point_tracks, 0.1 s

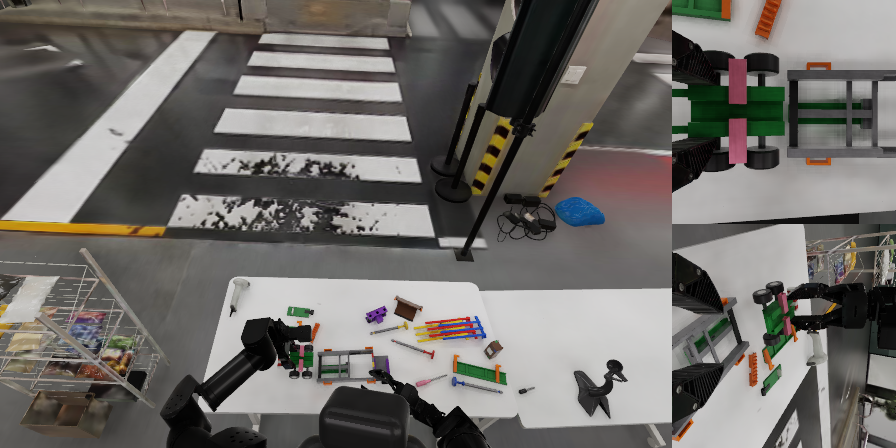R 112 544 1185, -77 -18 62, 55 -68 48, 45. L -165 506 1293, 23 67 70, 0 72 -69, 48. Camera 1398, 3 -69 -72
0: (398.9, 398.2, 1.111)
1: (363.6, 389.9, 1.169)
2: (373.1, 372.8, 1.201)
10: (281.3, 344.3, 1.209)
11: (291.5, 366.9, 1.270)
12: (293.0, 349.1, 1.317)

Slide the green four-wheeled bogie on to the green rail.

0: (391.7, 389.8, 1.140)
1: (357.4, 388.5, 1.192)
2: (364.2, 370.6, 1.227)
10: (281.4, 344.3, 1.209)
11: (292.1, 360.9, 1.285)
12: (292.6, 354.8, 1.301)
